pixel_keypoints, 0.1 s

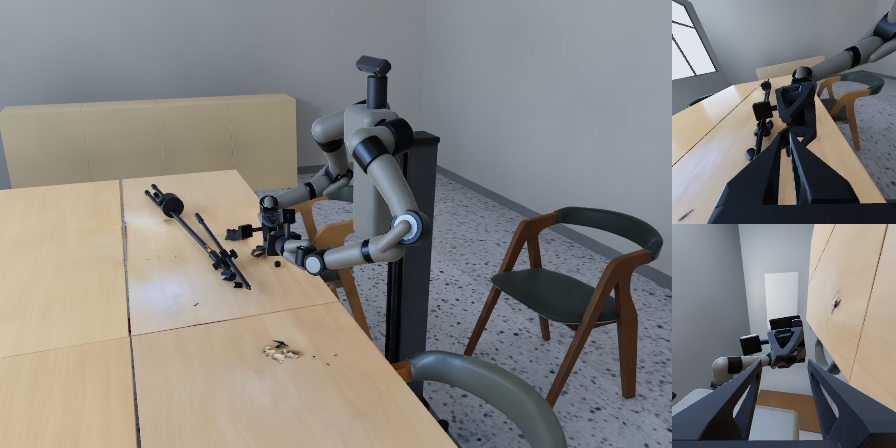R -190 35 1828, 17 20 -97, 5 98 21, 56. L -188 38 1807, -41 -27 87, 90 1 43, 11. Base. Camera 832, 0 -94 -34

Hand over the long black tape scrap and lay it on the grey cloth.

R436505498438497498440537499 L452536500443518499435518501 B500500500
